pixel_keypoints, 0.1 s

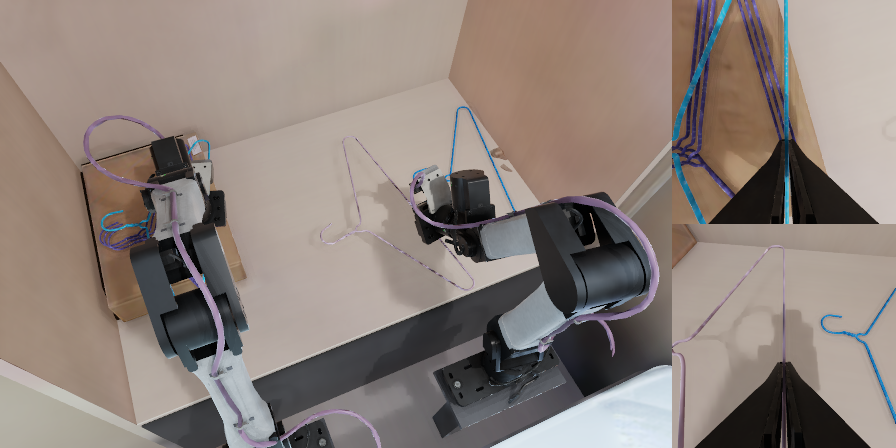R 169 -28 1022, -40 -22 89, 85 -44 27, 3. L -255 -12 976, -6 14 99, 99 -8 7, 4. Camera 945, 0 -51 -86

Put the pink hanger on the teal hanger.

R618498500579482501586477499 L354475509374487508365488509
